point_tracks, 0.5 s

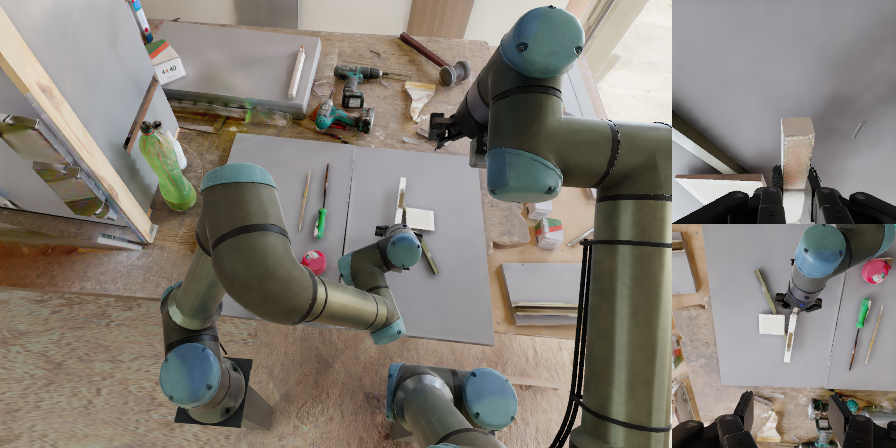R 220 -146 717, 0 14 99, -100 -7 1, 61. L 183 19 1178, 10 -13 99, -98 -17 8, 19. Camera 1151, 2 -51 -86
0: (481.2, 116.8, 0.598)
1: (479.8, 145.2, 0.717)
2: (435.0, 142.0, 0.718)
10: (399.7, 237.1, 1.060)
11: (390.8, 229.2, 1.180)
12: (403.8, 231.5, 1.177)

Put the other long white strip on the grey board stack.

0: (481.2, 116.7, 0.598)
1: (479.9, 145.2, 0.717)
2: (434.9, 142.1, 0.718)
10: (380.9, 196.9, 1.035)
11: (376.8, 193.6, 1.154)
12: (383.6, 194.7, 1.153)
